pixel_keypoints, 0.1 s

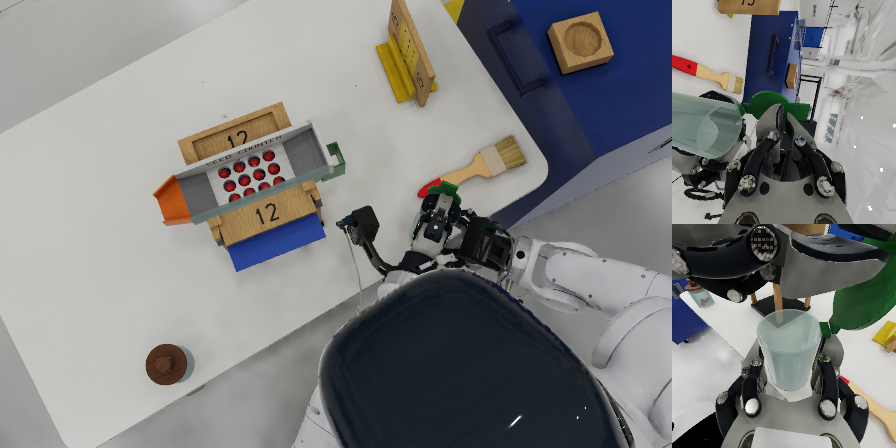R 144 5 1207, -93 -33 17, 36 -92 17, 63. L 167 -37 1119, 39 -82 41, 9 -41 -91, 0. Camera 1314, 0 -19 -98

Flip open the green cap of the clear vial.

R657541500582523503591487497 L578572495606467495603476495
